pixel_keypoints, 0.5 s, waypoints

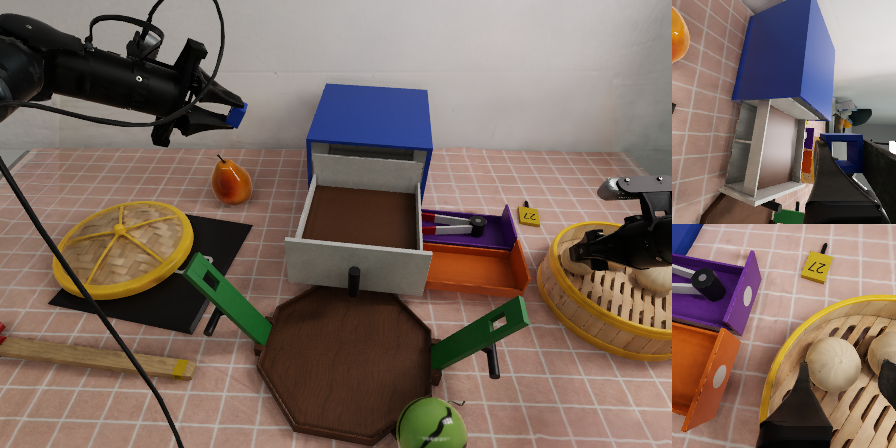R 392 41 603, -10 17 98, 99 -5 11, 57. L -147 -155 546, 72 5 69, 54 -66 -52, 28. Camera 510, 1 -74 -67

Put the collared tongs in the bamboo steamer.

R790443515699503481725472514 L300293500399312502387349497
